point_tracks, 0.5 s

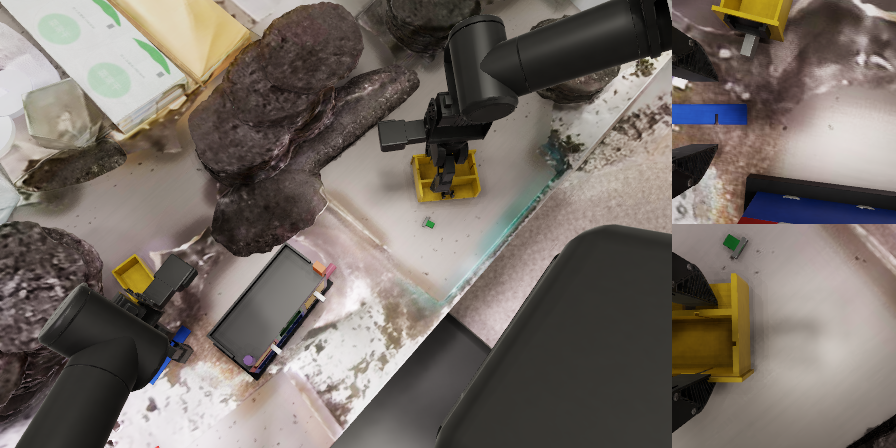R 194 -108 994, 1 31 95, -10 -95 31, 59. L -297 211 895, 0 31 95, 84 51 -17, 60. Camera 946, 0 -31 -95
0: (445.5, 141.7, 0.880)
1: (436.7, 188.1, 0.982)
2: (430.5, 152.0, 1.007)
10: (146.1, 335.0, 0.780)
11: (188.1, 353.9, 0.888)
12: (153.0, 329.3, 0.901)

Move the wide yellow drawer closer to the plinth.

0: (426.6, 173.6, 0.859)
1: (416.5, 208.3, 0.967)
2: (415.9, 190.0, 0.979)
10: (146.1, 334.9, 0.780)
11: (188.3, 353.8, 0.888)
12: (153.0, 329.1, 0.901)
